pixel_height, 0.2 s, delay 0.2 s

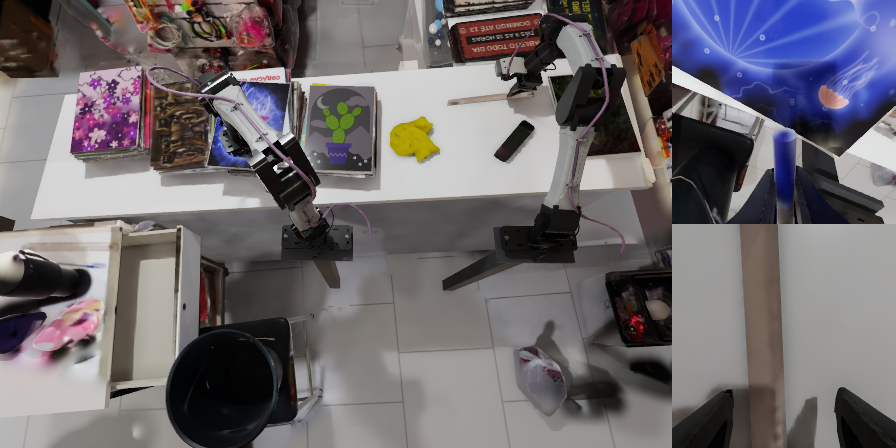R 494 1008 731, -31 95 1, -7 -3 100, 51. L -274 867 444, -4 99 -10, 90 8 44, 8. Camera 1048, -5 96 27, 100 5 0

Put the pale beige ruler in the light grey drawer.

R508091020498500503501 L235172175500509504493
